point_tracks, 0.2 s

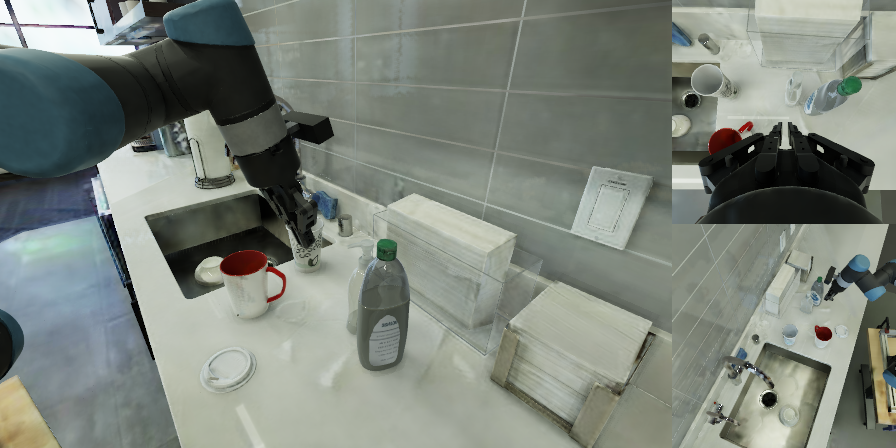R -51 15 496, 28 76 59, 60 34 -72, 11. Camera 461, -2 -89 -45
0: (271.4, 165.3, 0.426)
1: (297.4, 230.1, 0.507)
2: (308.1, 237.3, 0.485)

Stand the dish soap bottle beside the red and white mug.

0: (299.8, 154.5, 0.373)
1: (342.1, 223.2, 0.451)
2: (351.0, 232.7, 0.425)
